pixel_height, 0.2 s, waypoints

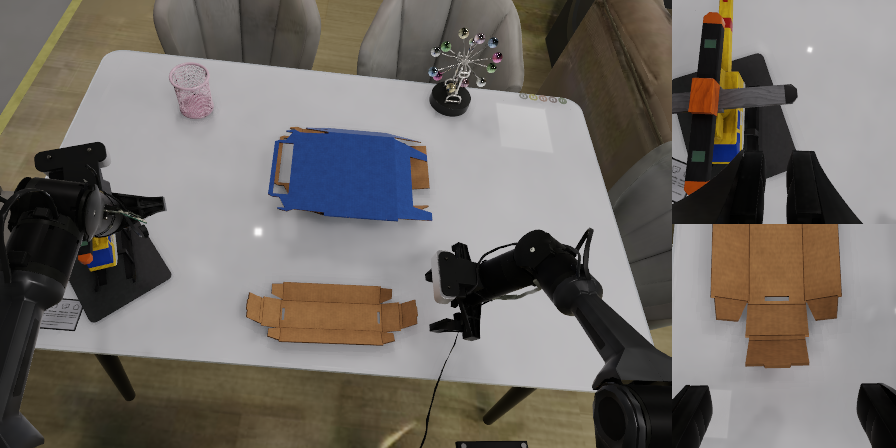R 238 724 282, -47 88 2, 2 -2 100, 75. L -275 589 346, -15 86 49, 96 2 27, 11. Camera 814, 8 86 51, 100 -9 0

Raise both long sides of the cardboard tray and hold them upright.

R436301090500500500499 L141220215500520510543
